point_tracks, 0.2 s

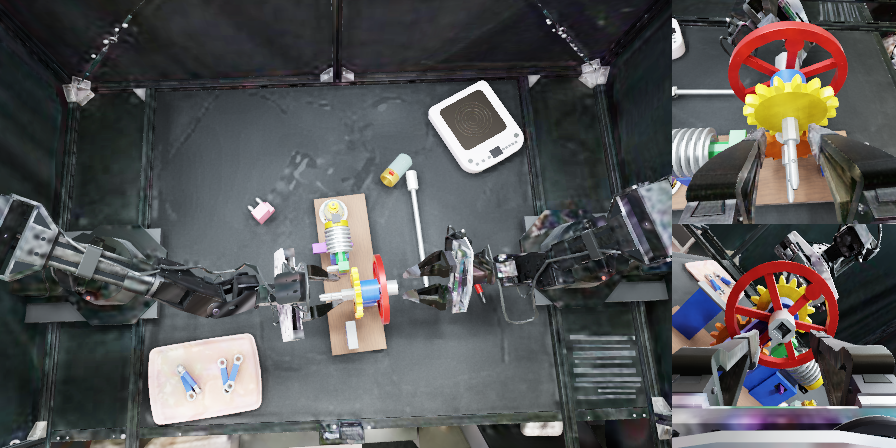R 131 109 895, -99 12 -5, -7 -80 -60, 43. L -4 117 872, 90 -2 43, 13 96 -25, 30. Camera 1053, 0 -23 -97
0: (475.0, 276.3, 0.901)
1: (409.0, 297.4, 0.914)
2: (409.6, 271.8, 0.876)
10: (267.4, 296.4, 0.821)
11: (335.7, 305.3, 0.866)
12: (331.9, 276.8, 0.878)

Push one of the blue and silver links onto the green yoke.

0: (480.6, 274.9, 0.903)
1: (414.7, 296.3, 0.918)
2: (415.3, 270.5, 0.879)
10: (259.7, 298.3, 0.820)
11: (328.0, 307.9, 0.866)
12: (324.7, 279.5, 0.878)
